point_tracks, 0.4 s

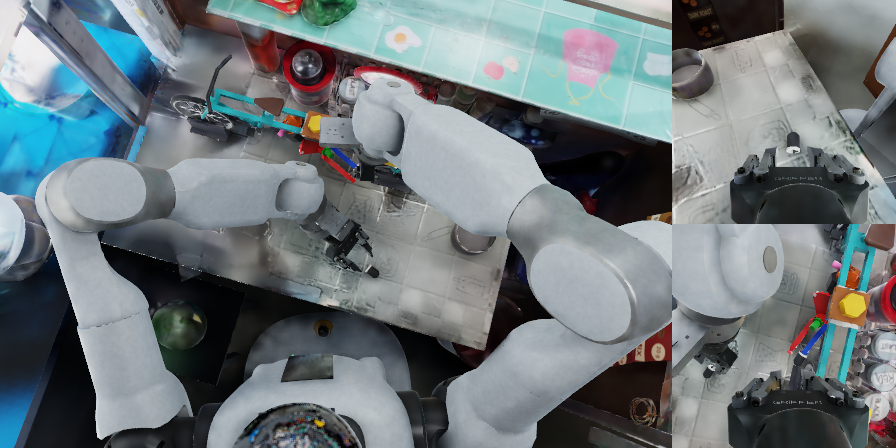R 47 -109 986, -8 10 99, 5 -99 10, 24. L 64 84 1133, 47 48 74, -60 79 -13, 39. Camera 1182, 0 -18 -98
0: (369.4, 152.2, 0.867)
1: (359.8, 178.4, 0.984)
2: (361.0, 155.6, 0.988)
10: (339.6, 237.0, 1.044)
11: (357.1, 273.2, 1.129)
12: (373.1, 251.6, 1.137)

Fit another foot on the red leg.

0: (370.1, 151.7, 0.866)
1: (361.0, 177.6, 0.983)
2: (362.2, 154.8, 0.988)
10: (340.9, 237.1, 1.050)
11: (357.0, 274.2, 1.134)
12: (374.0, 252.9, 1.142)
